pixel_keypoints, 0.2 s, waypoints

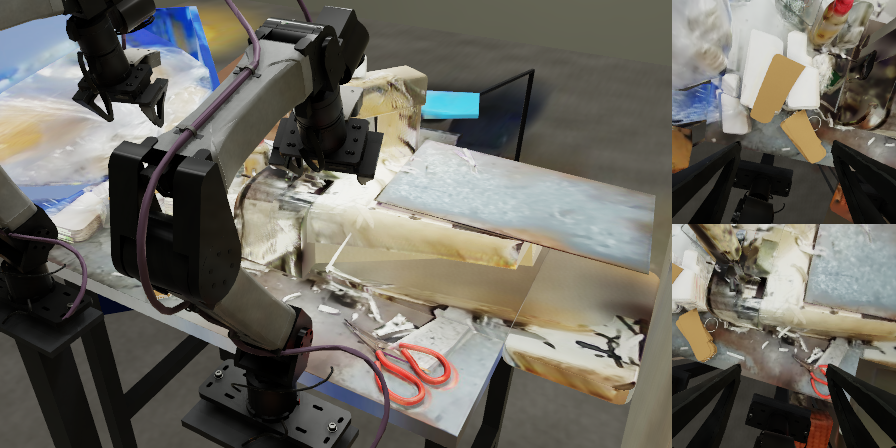R -6 -70 874, 10 44 89, 97 15 -19, 85. L -340 -179 1076, 11 63 77, 96 13 -25, 90. Camera 677, 0 -84 -55

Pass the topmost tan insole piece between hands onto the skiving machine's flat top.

R461363498437424499508436507 L285280505336371509274368493
